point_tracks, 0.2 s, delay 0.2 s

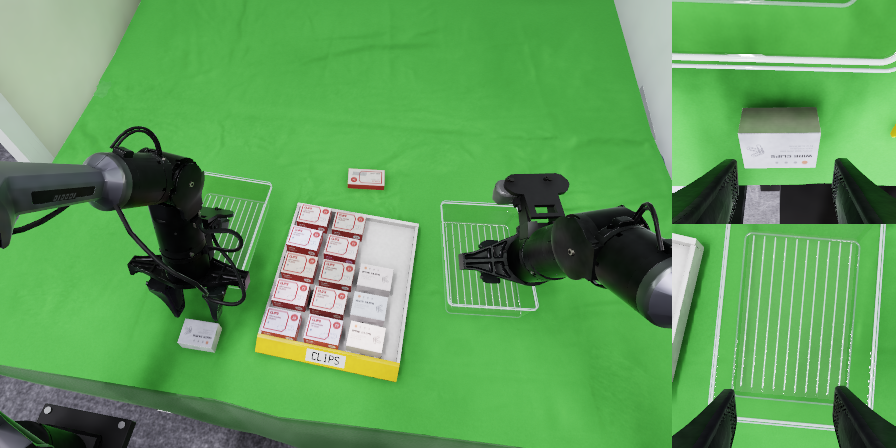R 232 54 626, -4 17 98, 100 -3 4, 50. L -202 121 660, -4 79 61, 99 13 -10, 48. Camera 689, 0 -52 -85
0: (546.8, 254.1, 0.508)
1: (478.8, 263.9, 0.625)
2: (528.7, 262.2, 0.628)
10: (183.6, 244.7, 0.587)
11: (219.8, 310.8, 0.657)
12: (174.9, 303.9, 0.664)

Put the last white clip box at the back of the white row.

0: (546.8, 253.9, 0.508)
1: (478.9, 263.7, 0.625)
2: (528.5, 262.1, 0.628)
10: (184.8, 256.3, 0.598)
11: (227.4, 320.9, 0.667)
12: (169.6, 312.4, 0.676)
